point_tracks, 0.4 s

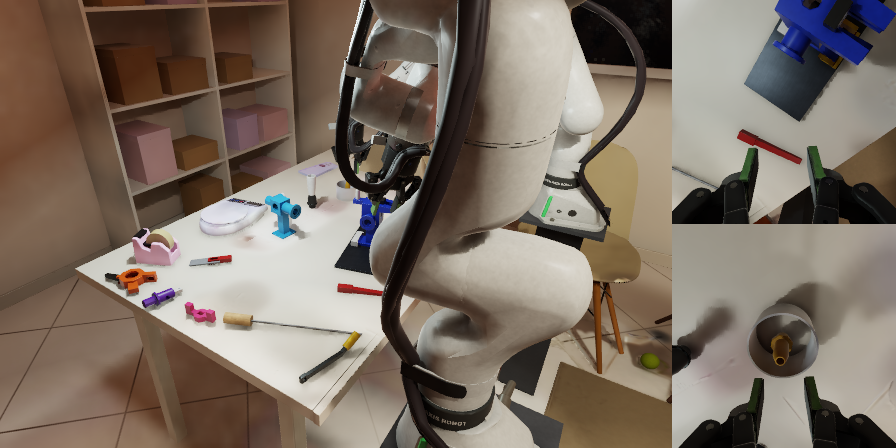R 49 -182 1458, -3 88 47, 91 -17 38, 34. L 115 -34 1015, -23 79 57, 95 4 31, 41. Camera 642, -1 -88 -48
0: (352.2, 136.0, 1.401)
1: (343.4, 171.5, 1.447)
2: (357.6, 169.5, 1.468)
10: (400.1, 165.8, 0.946)
11: (396.0, 210.3, 1.025)
12: (372.3, 208.9, 1.006)

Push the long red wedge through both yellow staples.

0: (350.4, 137.4, 1.410)
1: (342.8, 172.7, 1.458)
2: (356.7, 170.2, 1.478)
10: (387.7, 172.3, 0.901)
11: (393.3, 222.0, 0.965)
12: (365.9, 218.1, 0.968)
